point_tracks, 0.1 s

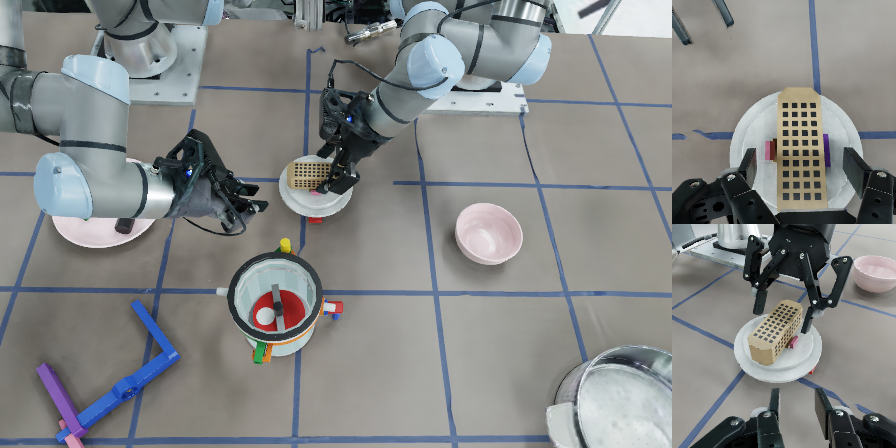R -135 -43 815, 63 1 77, 50 76 -42, 33. L -26 -94 888, -54 42 73, -2 -87 49, 75. Camera 801, 5 -50 -86
0: (194.2, 193.8, 0.722)
1: (248.8, 186.8, 0.826)
2: (262.4, 209.8, 0.804)
10: (359.4, 136.9, 0.801)
11: (321.6, 151.9, 0.912)
12: (321.6, 194.7, 0.865)

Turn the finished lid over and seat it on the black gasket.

10: (352.9, 135.8, 0.798)
11: (320.9, 152.8, 0.913)
12: (320.5, 195.2, 0.867)
